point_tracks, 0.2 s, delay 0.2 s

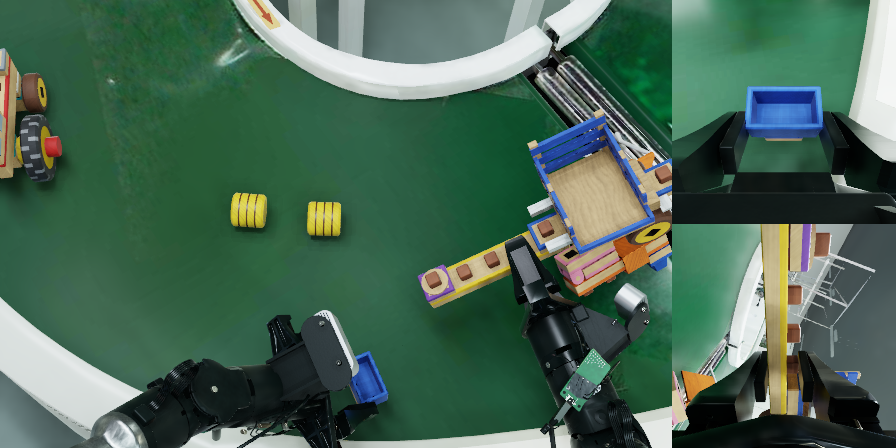R 194 27 951, -29 -83 48, -35 -37 -86, 26. L 23 174 973, 66 6 75, 38 83 -41, 52. Camera 1019, 0 -43 -90
0: (564.5, 350.4, 0.894)
1: (522.1, 256.5, 0.971)
2: (514.5, 241.3, 0.931)
10: (279.4, 392.1, 0.884)
11: (370.5, 413.9, 0.959)
12: (344.8, 354.4, 0.988)

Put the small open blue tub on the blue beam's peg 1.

0: (564.3, 350.3, 0.894)
1: (520.0, 252.3, 0.960)
2: (516.7, 245.7, 0.943)
10: (277.7, 389.1, 0.884)
11: (360.5, 390.9, 0.969)
12: (348.8, 365.7, 0.981)
